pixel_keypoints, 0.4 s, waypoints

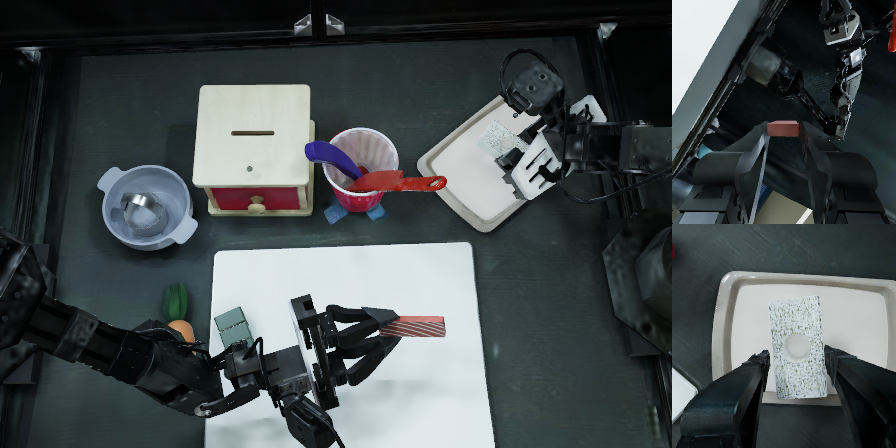R 237 -99 868, -39 -12 91, 71 -66 22, 36. L 62 120 741, 96 -25 11, -15 -80 -58, 23. Camera 866, 0 -35 -94

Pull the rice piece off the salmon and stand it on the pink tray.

R740389531667402530689374527 L456703499556648498557669500
